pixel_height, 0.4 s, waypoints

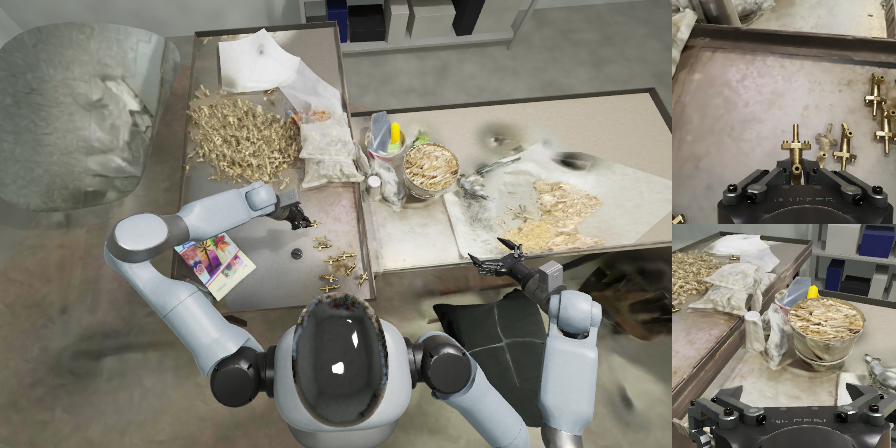R 424 959 311, -37 58 73, 89 -1 46, 103. L -109 1140 454, 42 91 9, 20 0 -98, 13. Camera 1219, -1 93 37, 100 1 0

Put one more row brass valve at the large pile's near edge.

L271209079500462500487
